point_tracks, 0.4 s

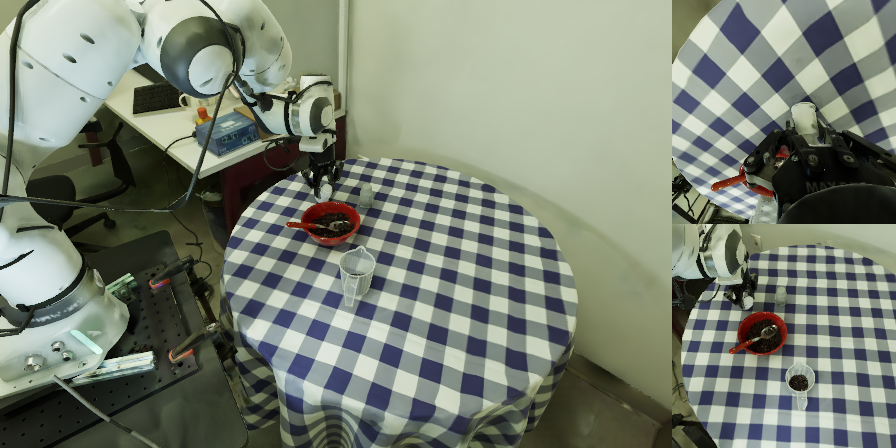R -35 -95 1075, 4 82 58, 87 -31 38, 41. Camera 672, 0 -76 -65
0: (322.1, 157.1, 1.006)
1: (315.8, 196.0, 1.064)
2: (333.2, 190.5, 1.087)

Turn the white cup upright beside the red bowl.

0: (327.6, 157.5, 0.986)
1: (319.3, 188.3, 1.074)
2: (324.4, 185.8, 1.084)
